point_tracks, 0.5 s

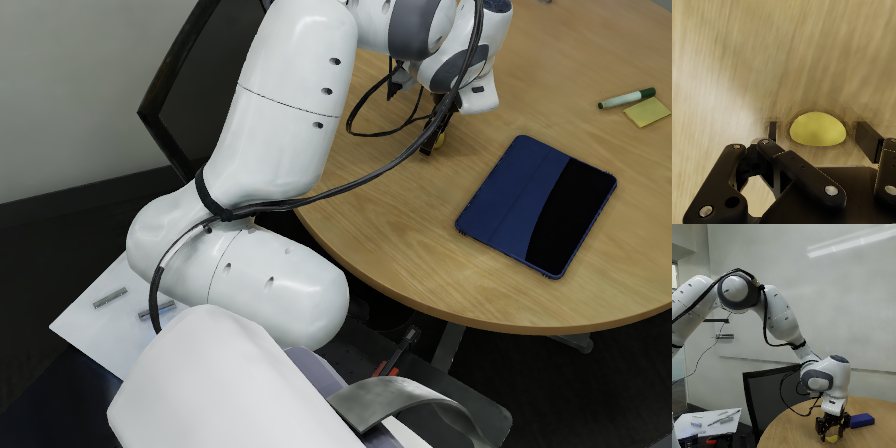R 180 -160 1519, -15 52 84, 47 -71 52, 76. Camera 1120, 0 -59 -81
0: (451.4, 94.5, 1.419)
1: (423.0, 154.3, 1.494)
2: (444.2, 120.2, 1.545)

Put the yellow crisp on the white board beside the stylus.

0: (451.4, 95.3, 1.417)
1: (422.7, 154.7, 1.494)
2: (444.2, 120.5, 1.544)
